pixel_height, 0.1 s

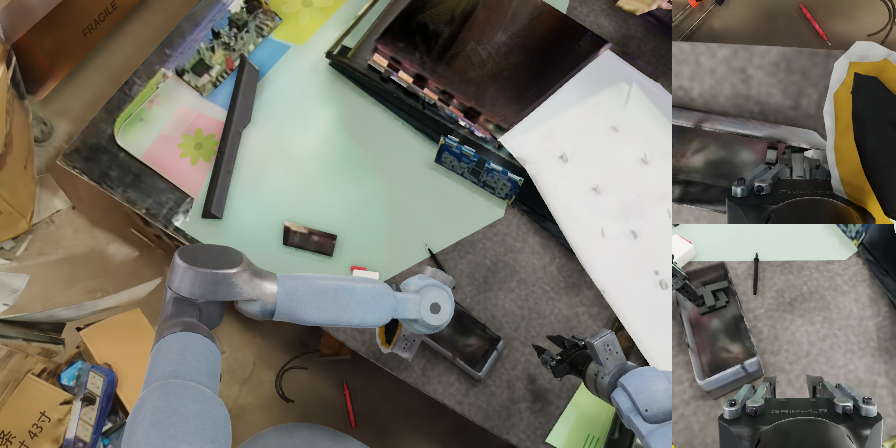R 394 1273 229, -24 87 44, 87 0 49, 32. L 167 1345 296, 9 98 15, -88 0 47, 15. Camera 1669, 0 94 35, 100 0 0

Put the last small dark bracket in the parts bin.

R543343397500500500501 L417317322500500501514
